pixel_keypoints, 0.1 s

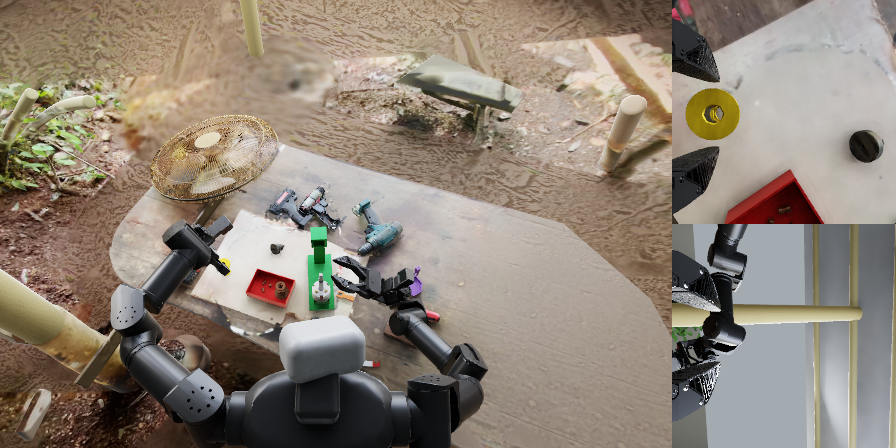R -5 135 1215, -81 -40 -43, 8 -79 61, 52. L -409 147 1451, 18 40 90, 64 64 -42, 65. Camera 1357, 2 -55 -83

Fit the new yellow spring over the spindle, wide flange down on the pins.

R529586500498584498499549502 L372544500391567506385555494
